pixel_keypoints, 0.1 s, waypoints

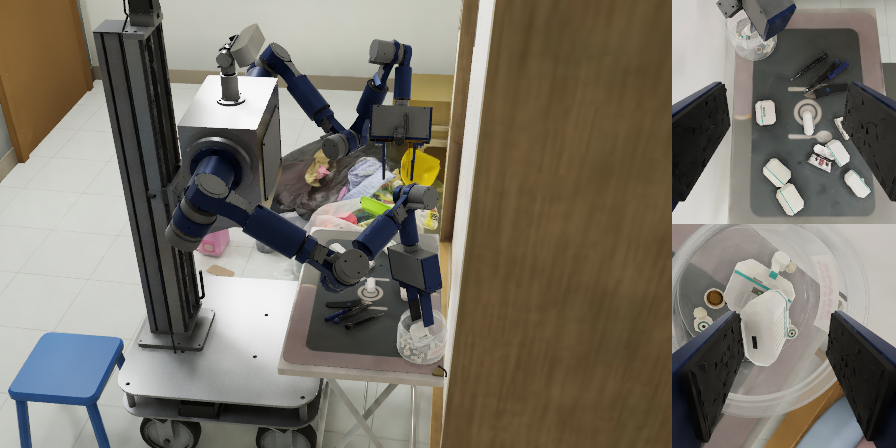R 206 225 1766, 17 95 25, 45 15 -88, 44. L 155 -123 1852, -6 100 0, -99 -6 9, 63. Camera 1279, 0 -83 -56

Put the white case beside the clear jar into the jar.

R575554499576620499590629499 L564357500543427500579430500
